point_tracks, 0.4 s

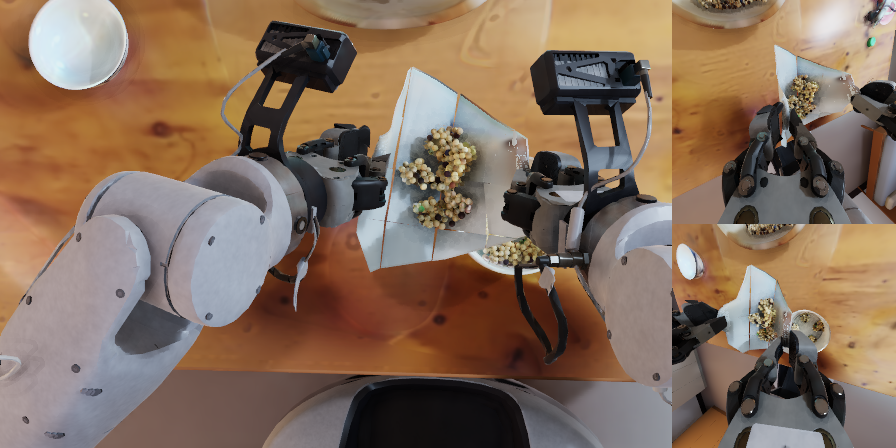R 158 -35 670, -22 -35 91, 97 -4 22, 8. L 31 -51 689, 53 -26 81, 85 24 -47, 8. Camera 874, -13 -5 -99
0: (602.7, 234.4, 0.561)
1: (511.3, 182.1, 0.667)
2: (542.4, 181.2, 0.673)
10: (291.9, 197.4, 0.592)
11: (386.7, 167.4, 0.682)
12: (358.1, 160.6, 0.696)

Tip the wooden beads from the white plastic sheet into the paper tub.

0: (692.3, 241.0, 0.555)
1: (598.4, 169.0, 0.657)
2: (621.0, 168.6, 0.661)
10: (377.3, 184.9, 0.586)
11: (462.9, 143.9, 0.672)
12: (441.6, 136.9, 0.681)
